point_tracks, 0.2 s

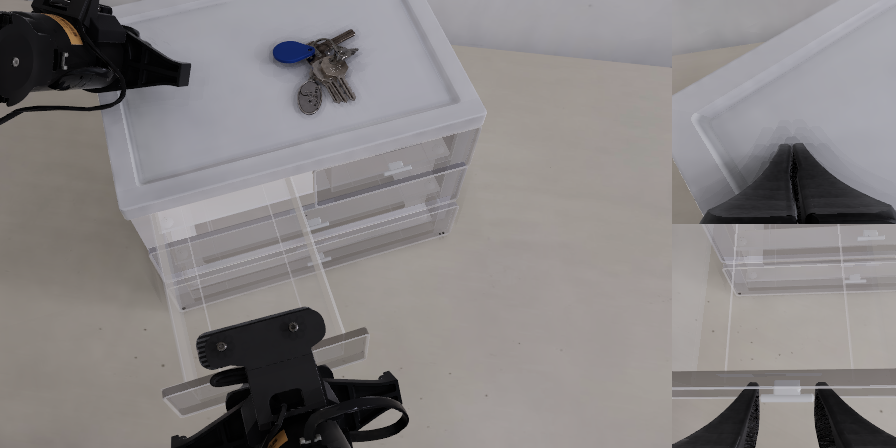R -50 131 528, -24 -13 96, 95 -24 20, 28. L -192 -167 631, 21 -24 95, 95 27 -14, 0. Camera 717, 0 -48 -88
0: (301.8, 452.5, 0.413)
1: (245.6, 392.5, 0.523)
2: (303.1, 375.6, 0.533)
10: (64.6, 52.1, 0.517)
11: (148.5, 55.4, 0.629)
12: (129.8, 50.7, 0.632)

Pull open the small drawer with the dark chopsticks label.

0: (305.6, 458.1, 0.414)
1: (252.5, 398.1, 0.525)
2: (302.7, 383.3, 0.534)
10: (66.6, 57.5, 0.522)
11: (148.9, 64.2, 0.635)
12: (130.4, 59.5, 0.638)
